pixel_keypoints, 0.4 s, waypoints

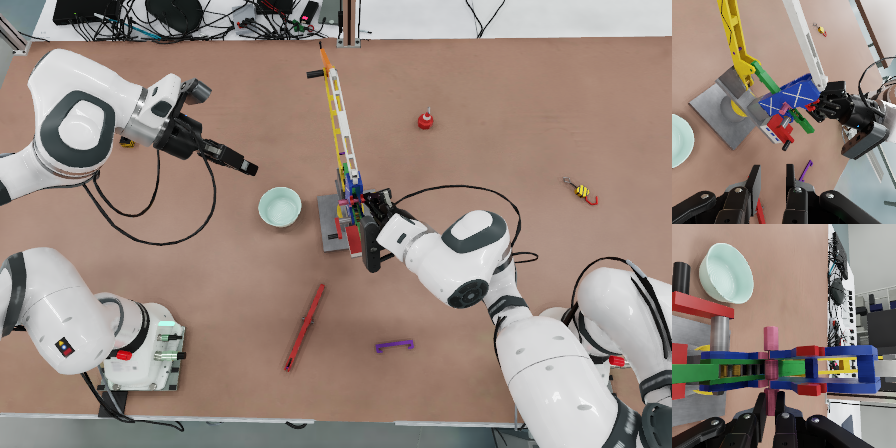R 76 -57 926, -42 -50 76, -11 -80 -59, 13. L -173 -109 793, 74 34 58, 54 20 -82, 24. Camera 1060, -3 -38 -93

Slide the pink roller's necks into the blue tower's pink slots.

R561502499534475502533451495 L356376500417419497408416503
